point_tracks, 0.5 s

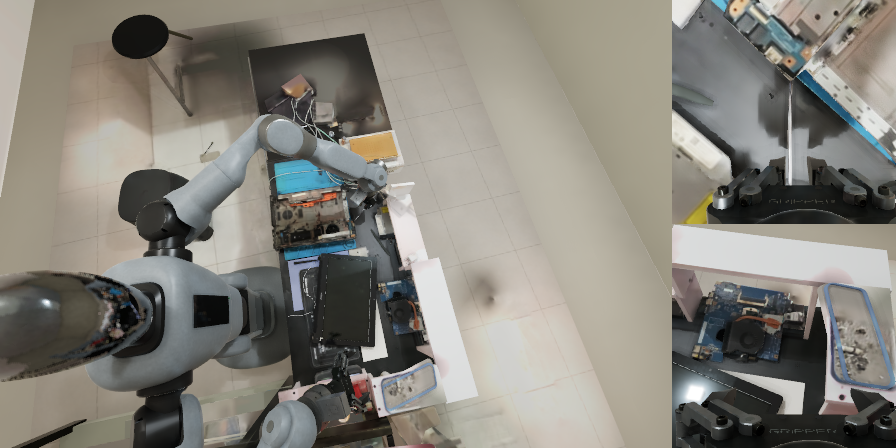R 74 406 775, 56 7 83, 31 90 -29, 102. L 118 -75 1223, 0 29 96, -78 -59 18, 20. Camera 1165, 0 -29 -96
0: (339.1, 389.4, 0.675)
1: (355.6, 348.4, 0.792)
2: (370.7, 395.1, 0.757)
10: (365.8, 196.1, 1.108)
11: (359.3, 204.1, 1.226)
12: (366.7, 209.5, 1.219)

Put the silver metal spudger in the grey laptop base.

10: (365.4, 198.5, 1.112)
11: (359.1, 206.3, 1.230)
12: (366.5, 211.6, 1.223)
